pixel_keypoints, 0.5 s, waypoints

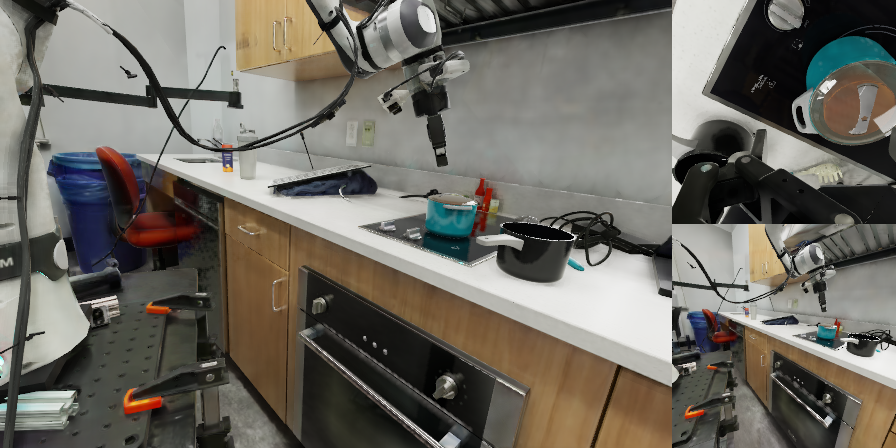R 236 -129 731, 23 96 16, 27 -22 94, 89. Camera 229, 6 -96 -27

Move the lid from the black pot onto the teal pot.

done
